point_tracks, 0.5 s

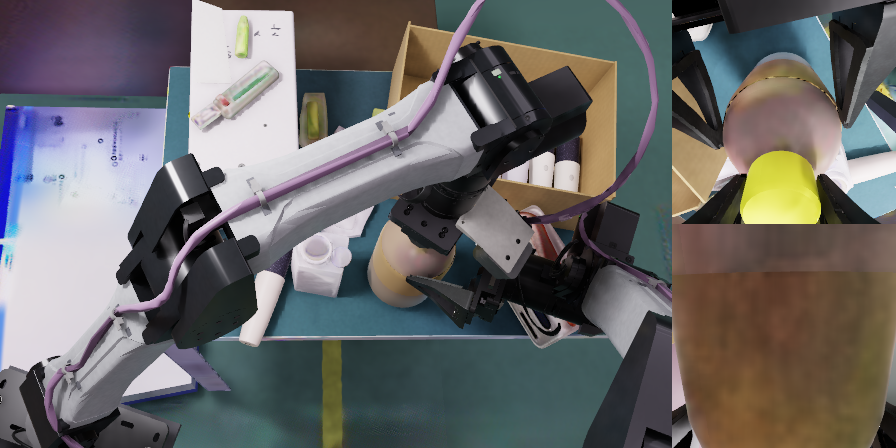R 107 26 789, -92 -32 23, -38 85 -37, 83. L 97 1 741, -7 36 93, -56 75 -34, 34. Camera 863, 8 -35 -93
0: (537.8, 283.0, 0.761)
1: (446.8, 208.4, 0.807)
2: (416.3, 287.7, 0.770)
10: (454.9, 176.2, 0.629)
11: (415.1, 244.2, 0.732)
12: (441.6, 205.8, 0.750)

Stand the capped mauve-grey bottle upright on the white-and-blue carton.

0: (537.7, 283.2, 0.761)
1: (440.8, 223.8, 0.800)
2: (422.5, 271.5, 0.777)
10: (454.8, 177.6, 0.629)
11: (407.5, 234.1, 0.735)
12: (446.6, 217.0, 0.746)
